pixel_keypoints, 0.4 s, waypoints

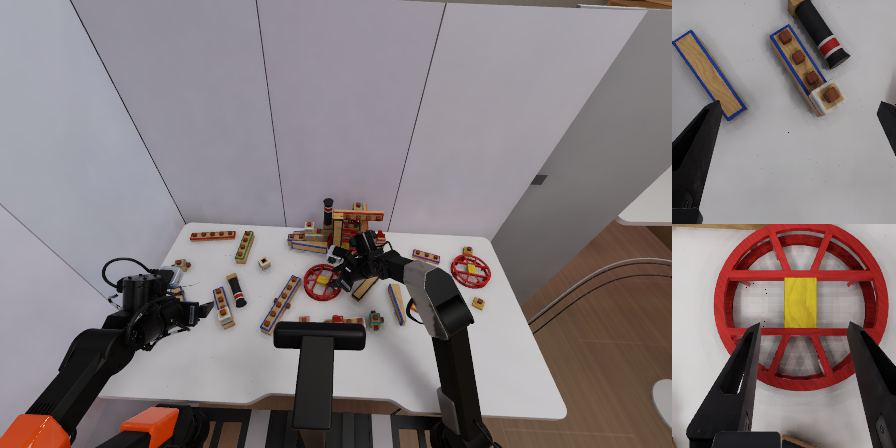R -13 170 884, -68 32 66, 33 -67 67, 53. L -354 192 678, 1 0 100, 100 7 -1, 97. Camera 808, 4 -69 -72

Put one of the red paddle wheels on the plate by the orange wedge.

R514572533484595534492573526
